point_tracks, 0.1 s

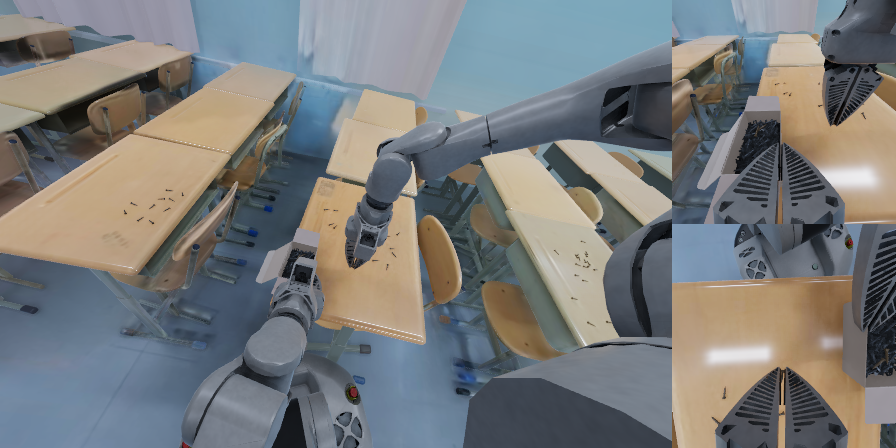R 50 113 700, -17 67 72, -96 -27 3, 5. L -69 131 639, 4 -15 99, 97 24 -1, 2. Base. Head -18 48. Camera 613, 16 -68 -72
0: (364.2, 237.0, 0.614)
1: (357.9, 265.1, 0.700)
2: (349.4, 262.6, 0.701)
10: (301.0, 294.8, 0.520)
11: (313.6, 275.7, 0.639)
12: (305.4, 273.6, 0.639)
base: (0.000, 0.000, 0.000)
head: (-0.310, 0.830)

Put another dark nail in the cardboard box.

0: (364.7, 236.5, 0.611)
1: (357.5, 264.6, 0.697)
2: (350.7, 262.6, 0.698)
10: (301.0, 294.8, 0.520)
11: (313.3, 275.6, 0.639)
12: (305.8, 273.7, 0.639)
head: (-0.309, 0.828)
